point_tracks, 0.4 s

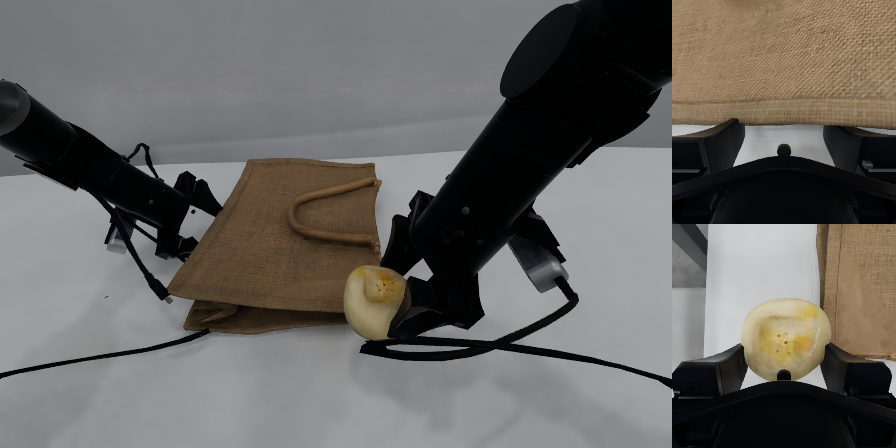R 59 71 327, -41 72 56, -1 -61 79, 62. L -205 15 565, 50 45 74, 1 85 -53, 76. Camera 393, -5 -77 -63
0: (477.9, 204.3, 0.260)
1: (404.5, 335.1, 0.295)
2: (391.8, 267.6, 0.360)
10: (146.6, 196.4, 0.477)
11: (207.1, 259.4, 0.540)
12: (217.6, 209.2, 0.591)

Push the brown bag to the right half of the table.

0: (476.0, 202.7, 0.262)
1: (401.5, 327.9, 0.301)
2: (391.4, 266.5, 0.360)
10: (194.6, 191.1, 0.472)
11: (250.9, 254.2, 0.536)
12: (256.8, 204.8, 0.586)
